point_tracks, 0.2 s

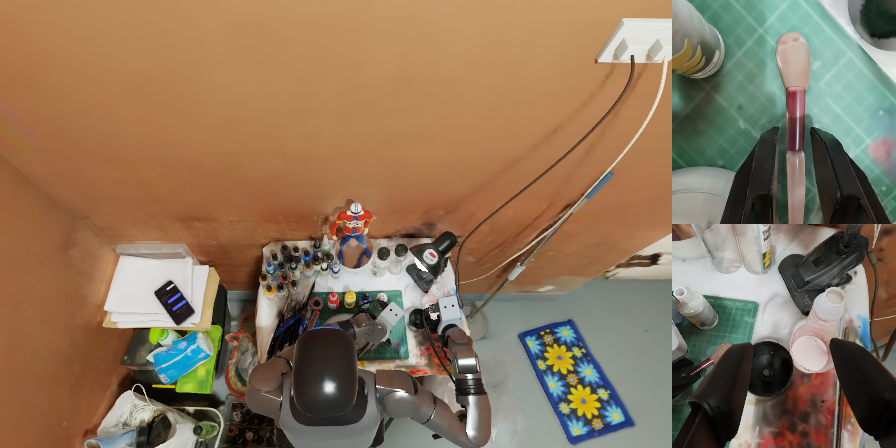R 279 241 1069, -15 -35 93, 98 -16 10, 49. L 150 323 1176, 28 18 94, 71 62 -33, 20. Camera 1197, 1 -49 -87
0: (453.1, 335.7, 0.958)
1: (422.8, 311.6, 1.065)
2: (446.2, 307.1, 1.072)
10: (377.4, 331.1, 1.063)
11: (389.0, 332.4, 1.169)
12: (379.4, 323.4, 1.183)

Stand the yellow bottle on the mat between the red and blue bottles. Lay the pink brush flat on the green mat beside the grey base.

0: (453.6, 336.5, 0.958)
1: (423.3, 313.0, 1.066)
2: (447.0, 308.6, 1.073)
10: (376.9, 329.9, 1.050)
11: (388.6, 330.3, 1.157)
12: (378.8, 321.2, 1.170)
